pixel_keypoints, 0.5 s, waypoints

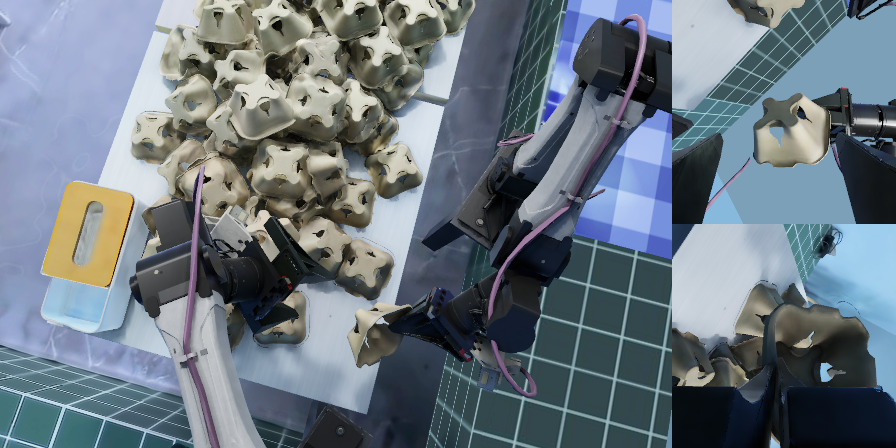R 98 162 772, -67 57 47, -35 31 -88, 1. L -44 98 720, 59 -1 81, 60 -67 -44, 86. Camera 919, 0 -17 -99

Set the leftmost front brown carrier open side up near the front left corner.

R585630532543705516535705526 L423614496483567544433645499
